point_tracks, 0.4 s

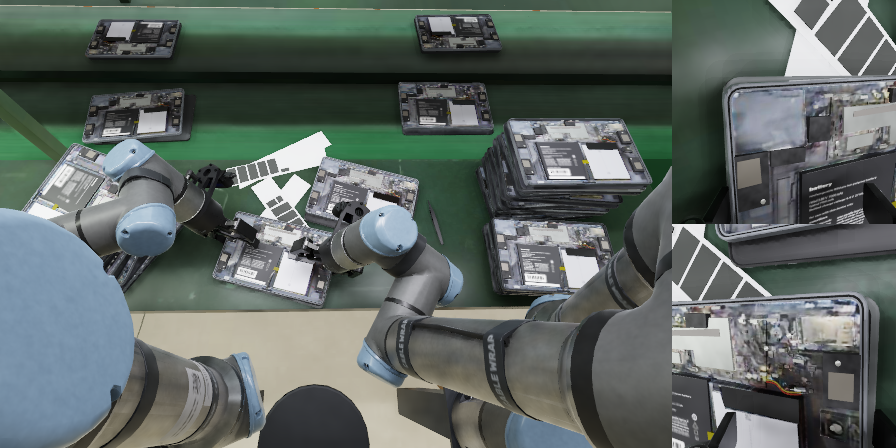R -47 91 773, -42 27 87, 87 40 30, 88. L -215 45 790, 39 48 78, 88 5 -47, 88. Camera 767, 2 -41 -91
0: (338.1, 253.8, 0.669)
1: (293.8, 255.3, 0.757)
2: (336.0, 272.7, 0.789)
10: (207.0, 217.9, 0.696)
11: (260.8, 245.6, 0.765)
12: (225.8, 241.8, 0.816)

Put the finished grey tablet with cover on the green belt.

0: (336.9, 251.7, 0.661)
1: (292.2, 253.4, 0.749)
2: (334.9, 271.1, 0.781)
10: (206.6, 216.6, 0.687)
11: (261.2, 244.8, 0.755)
12: (225.8, 241.1, 0.807)
